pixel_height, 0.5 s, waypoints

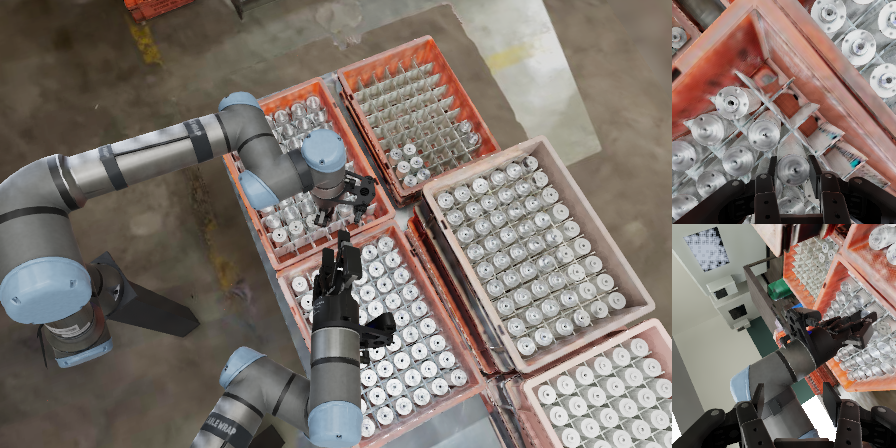R 0 805 219, 0 28 96, -44 86 -25, 62. L -14 1049 367, 2 100 -2, -28 -1 -96, 35. Camera 1265, 0 95 30, 100 0 0

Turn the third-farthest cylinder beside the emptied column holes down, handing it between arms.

R336244461500500500499 L330213206500500500465
